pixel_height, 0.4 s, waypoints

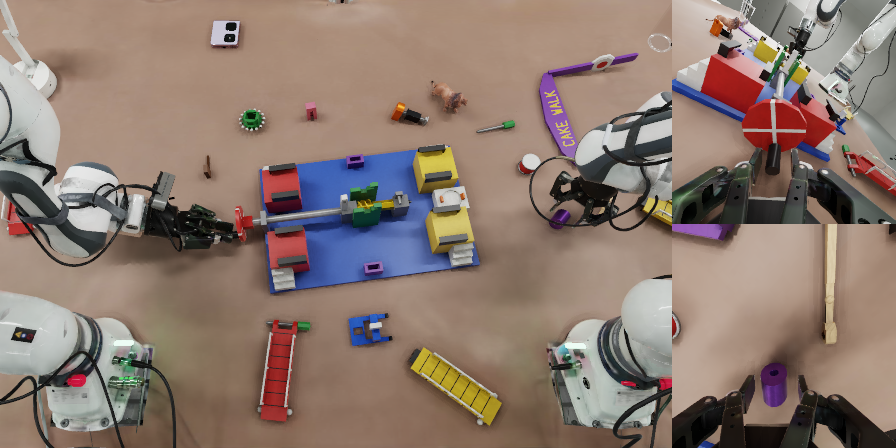R 519 989 392, -15 97 -19, 74 -2 -67, 52. L -254 986 350, 93 35 -8, 13 -53 -84, 34. Camera 1027, -1 94 35, 100 1 0

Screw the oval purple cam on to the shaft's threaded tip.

R560219024498500501501 L229234034503501499500
